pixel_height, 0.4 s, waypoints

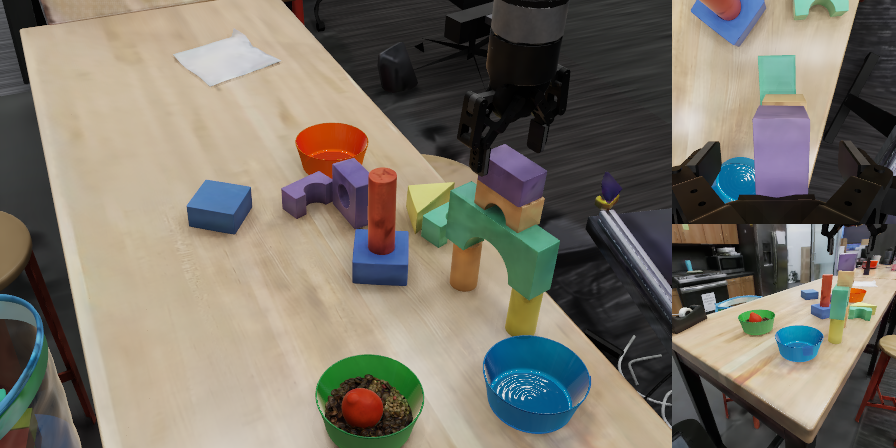R 199 499 797, 0 100 0, 83 0 56, 82. Camera 729, 0 60 80, 100 0 0

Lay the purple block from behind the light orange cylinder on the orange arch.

R512138253500502500503
